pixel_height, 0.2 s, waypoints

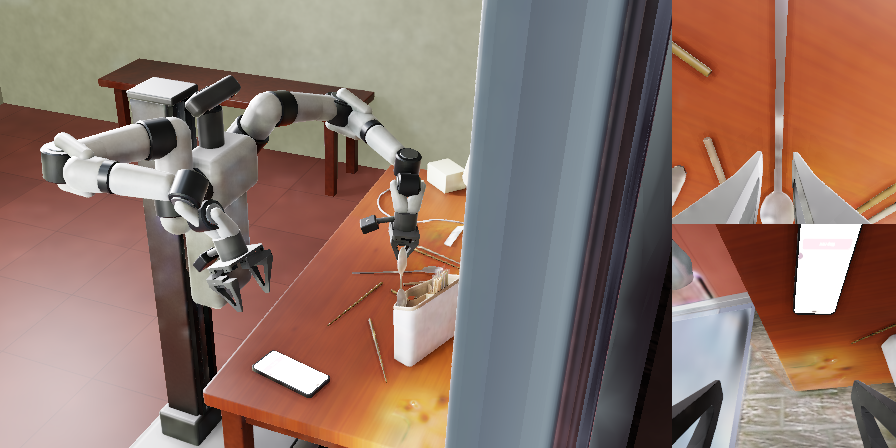R -165 925 1370, 35 91 -24, 58 0 82, 80. L 162 1087 1785, -7 100 -1, -2 1 100, 19. Base. Camera 1133, 0 49 87, 100 0 0

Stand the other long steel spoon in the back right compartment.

R252297208500500500501 L401264023503500503502 B500500500
